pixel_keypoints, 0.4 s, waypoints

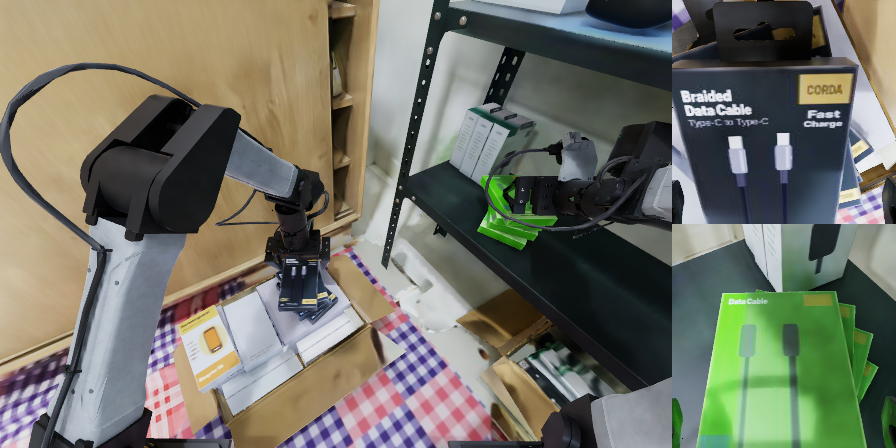R 394 -62 547, 1 -18 98, 100 0 -1, 98. L -83 99 661, 3 71 71, 100 -3 -1, 98. Camera 863, 0 -70 -72

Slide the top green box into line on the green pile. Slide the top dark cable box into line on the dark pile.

R746466510664458507723458509 L458511502488562503440563500
